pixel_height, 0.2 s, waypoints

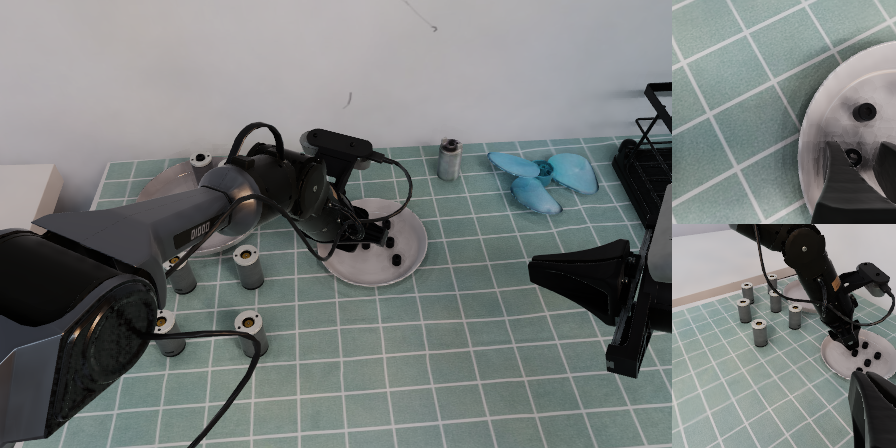R 154 373 281, -81 32 48, 51 0 86, 0. L -16 545 482, 22 87 45, 89 0 -45, 22. Camera 566, -4 74 67, 100 5 0

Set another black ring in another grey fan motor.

R546270194 L344233019500500500499
